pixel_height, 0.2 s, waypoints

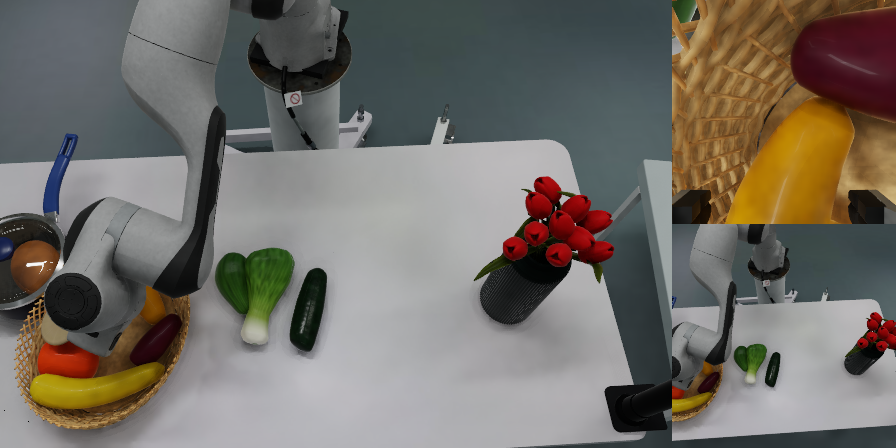R -331 917 354, -6 92 40, -43 33 -84, 78. Camera 967, 1 88 47, 100 -1 0

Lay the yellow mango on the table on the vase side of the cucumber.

R139293041500500500494
